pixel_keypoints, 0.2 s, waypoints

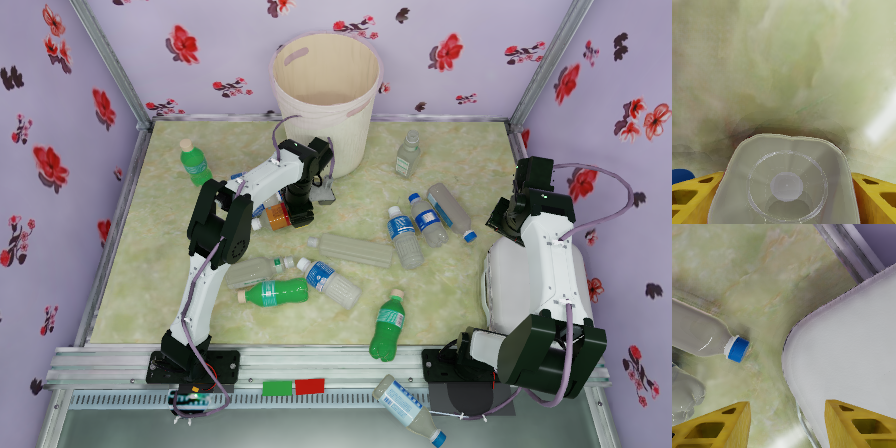R 384 9 888, 24 15 96, 82 50 -29, 37. L -110 -34 1069, -17 42 89, 35 87 -35, 56. Camera 946, 1 -49 -87

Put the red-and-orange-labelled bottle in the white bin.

R683493500661498499683515501 L463447500464497501455465499
